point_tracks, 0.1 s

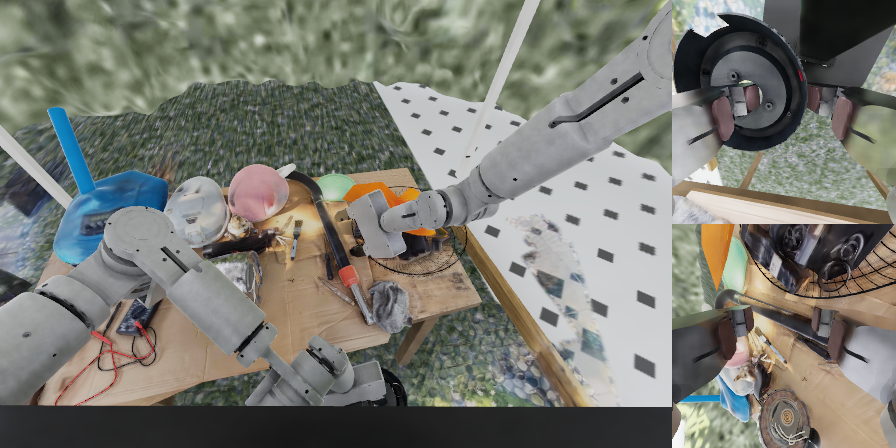R 38 31 916, -27 13 95, 37 93 -2, 101. L 59 485 770, 17 65 74, -97 25 1, 62. Base. Head 0 50. Camera 1522, 0 -65 -76
0: (361.7, 229.7, 0.802)
1: (341.1, 215.9, 0.917)
2: (355.4, 251.6, 0.915)
10: (352.4, 397.7, 0.681)
11: (343.2, 410.7, 0.771)
12: (373.3, 403.1, 0.770)
base: (0.000, 0.000, 0.000)
head: (0.001, 0.872)

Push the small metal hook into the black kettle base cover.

0: (360.8, 231.8, 0.809)
1: (340.5, 218.0, 0.925)
2: (354.6, 253.2, 0.923)
10: (352.4, 397.8, 0.681)
11: (343.4, 410.7, 0.771)
12: (373.1, 403.2, 0.770)
head: (0.002, 0.874)
